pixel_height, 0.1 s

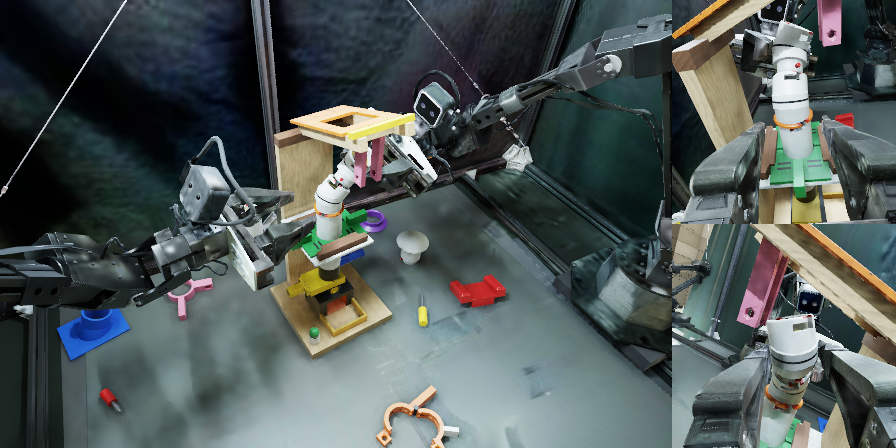R 32 358 510, -56 -33 -76, -66 -38 65, 36. L -46 396 462, 82 -1 57, 57 10 -82, 46. Camera 633, 1 67 74, 100 -1 0

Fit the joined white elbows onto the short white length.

R355167273500500500464 L298210237500500500501
